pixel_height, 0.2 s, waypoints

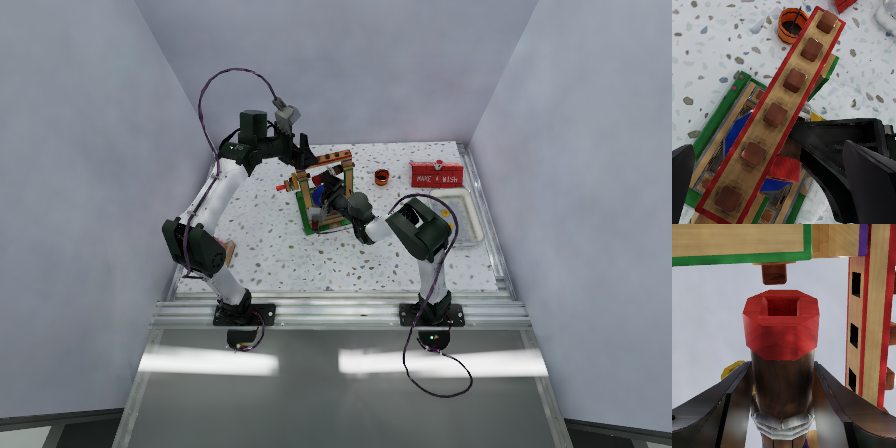R -75 735 618, -73 -11 67, 6 -99 -10, 33. L -126 625 629, 70 43 57, 68 -19 -70, 85. Camera 932, -4 86 51, 100 5 0

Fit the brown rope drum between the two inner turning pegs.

R325178200501504500467 L306154307500500500501
